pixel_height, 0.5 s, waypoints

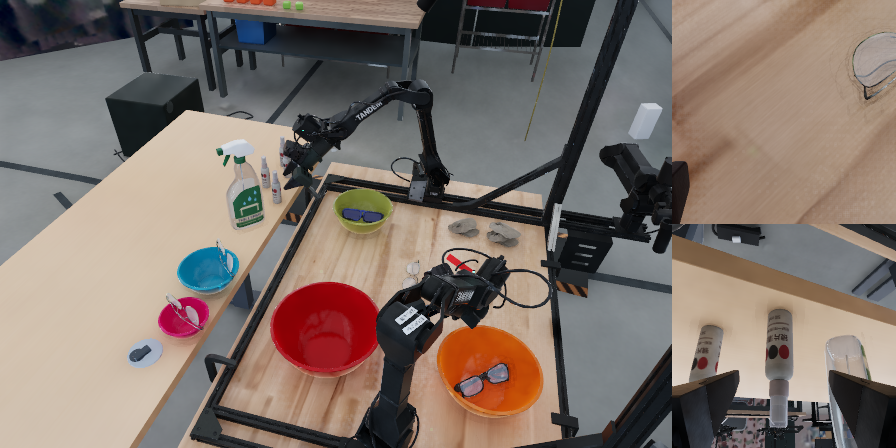R -155 851 1247, -69 72 -8, 11 0 -99, 75. L 211 852 747, -37 66 65, 88 1 48, 79. Camera 981, 0 64 77, 100 0 0

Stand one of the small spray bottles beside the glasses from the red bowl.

R281184111500500500491 L426301128500500500501
